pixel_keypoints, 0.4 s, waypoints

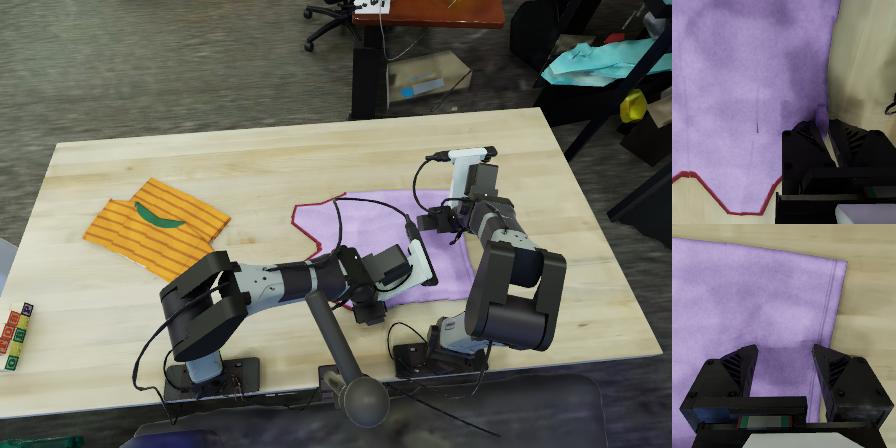R 272 0 939, -7 6 100, 99 -13 7, 69. L 86 190 840, 24 42 87, 22 86 -47, 11. Camera 851, -1 -48 -87

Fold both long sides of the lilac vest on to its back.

R625494516589498515625493513 L527603501538629504535617497
